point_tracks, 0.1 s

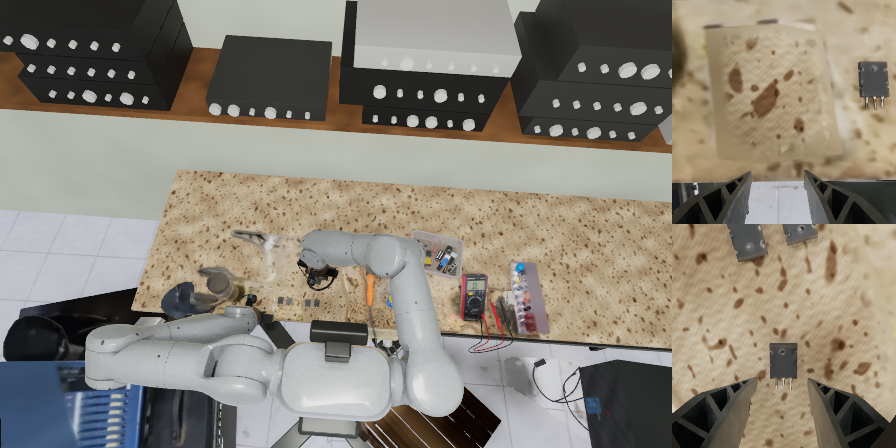R -63 192 1347, -3 47 88, -94 -31 13, 28. L -272 318 1282, 0 15 99, 100 7 -1, 28. Camera 1324, 2 -47 -88
0: (318.2, 264.5, 1.242)
1: (324.8, 279.1, 1.344)
2: (312.3, 274.8, 1.351)
10: (249.2, 319.9, 1.163)
11: (264.1, 316.6, 1.281)
12: (250.3, 315.6, 1.282)

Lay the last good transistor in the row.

0: (318.2, 265.9, 1.252)
1: (324.7, 280.2, 1.355)
2: (312.5, 276.0, 1.361)
10: (249.2, 319.9, 1.163)
11: (264.1, 316.5, 1.281)
12: (250.2, 315.5, 1.282)
